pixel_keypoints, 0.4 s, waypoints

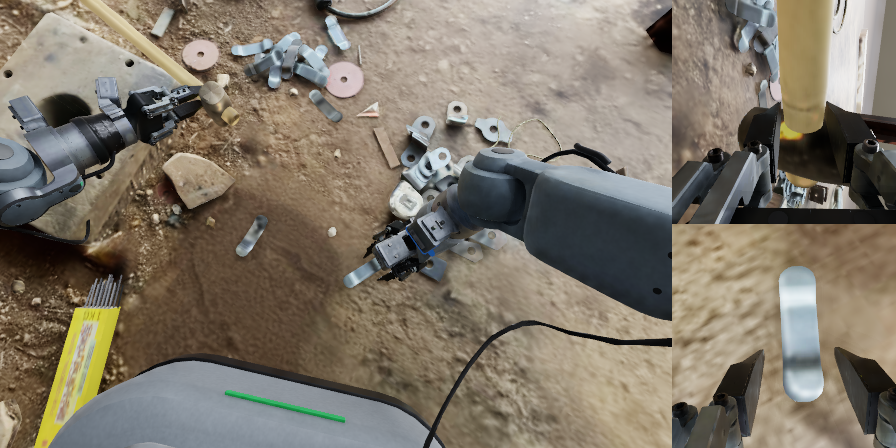R 73 82 693, -45 43 78, -52 -84 16, 48. L -224 -214 603, 68 -53 50, 31 -41 -86, 28. Camera 708, 0 -18 -98

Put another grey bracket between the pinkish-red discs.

R575526500540570506534556494 L298351500367302521367315480
